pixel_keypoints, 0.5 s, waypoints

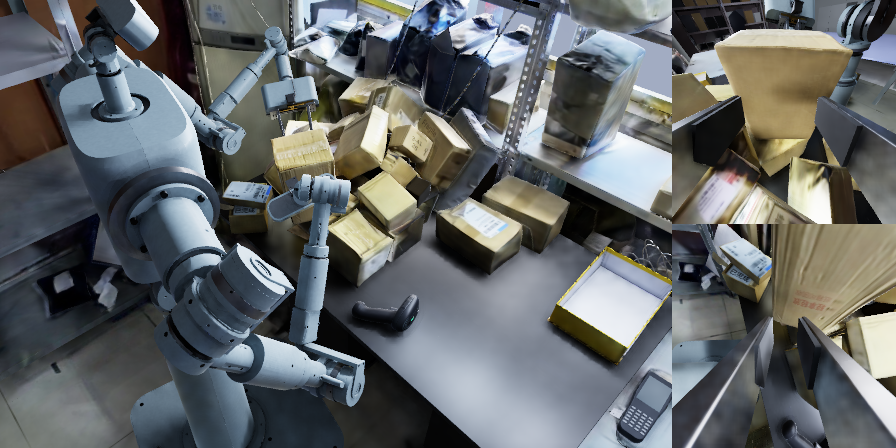R -87 -46 1283, -10 7 99, 88 -45 12, 23. L -108 -258 1480, 21 89 -41, -98 21 -5, 72. Camera 1089, 0 -73 -68

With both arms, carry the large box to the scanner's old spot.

R466422500471448500481442494 L455315500447369500477360500
